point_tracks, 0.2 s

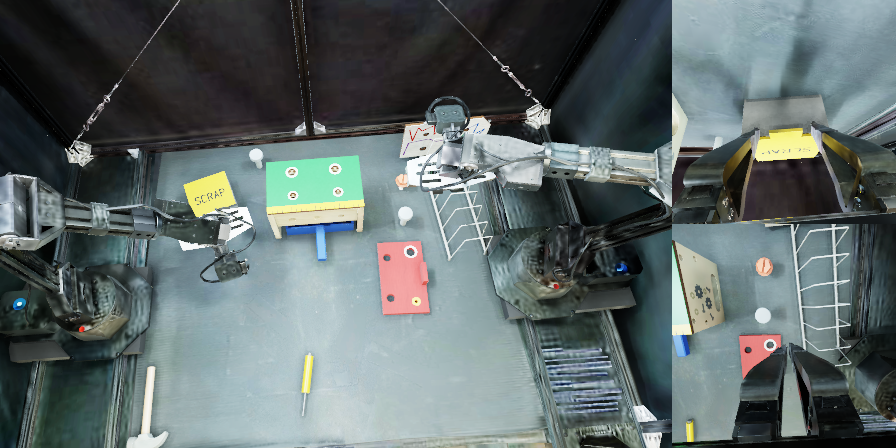R 200 -73 883, 0 12 99, 100 -7 0, 0. L -267 -7 1031, -18 -5 98, -93 34 -15, 52. Camera 983, -2 -42 -91
0: (454.7, 172.0, 0.764)
1: (433.9, 186.9, 0.883)
2: (444.1, 186.2, 0.883)
10: (213.7, 223.5, 0.913)
11: (202.7, 226.5, 1.025)
12: (233.5, 215.5, 1.036)

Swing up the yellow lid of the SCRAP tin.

0: (454.8, 172.0, 0.764)
1: (433.8, 186.9, 0.883)
2: (444.1, 186.2, 0.883)
10: (213.7, 223.5, 0.913)
11: (203.6, 226.1, 1.026)
12: (232.5, 215.9, 1.036)
